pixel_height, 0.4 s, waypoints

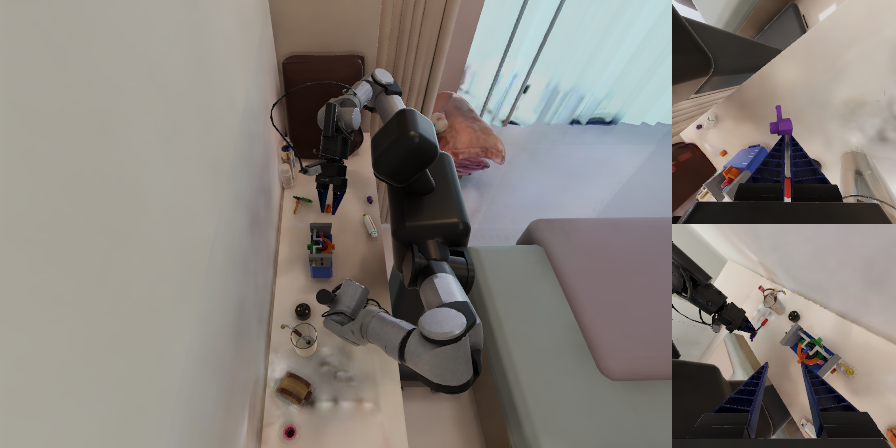R -26 855 705, -16 65 -74, -66 49 57, 50. L 59 1014 433, 17 93 33, -41 37 -83, 8. Camera 1118, 0 79 61, 100 0 0

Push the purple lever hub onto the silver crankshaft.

R326207274489494503501 L343278153540532521492
